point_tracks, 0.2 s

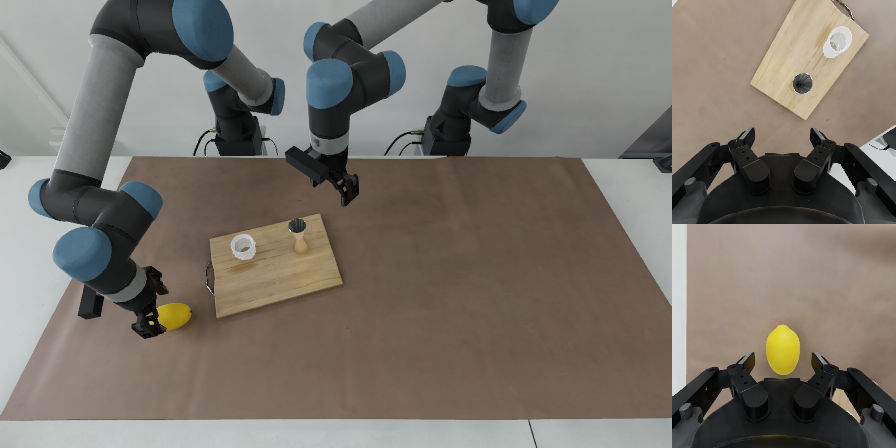R -403 201 739, -1 56 83, -23 -81 54, 85. L -14 -74 751, -1 56 83, -76 -54 36, 85. Camera 804, 1 -56 -83
0: (135.7, 290.9, 0.640)
1: (160.7, 333.1, 0.711)
2: (163.9, 289.8, 0.768)
10: (329.5, 155.3, 0.652)
11: (313.8, 181.9, 0.770)
12: (347.2, 204.4, 0.732)

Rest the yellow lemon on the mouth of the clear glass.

0: (139.1, 293.4, 0.649)
1: (163.3, 334.8, 0.721)
2: (166.5, 291.8, 0.778)
10: (329.5, 155.3, 0.652)
11: (313.8, 181.9, 0.770)
12: (347.3, 204.4, 0.732)
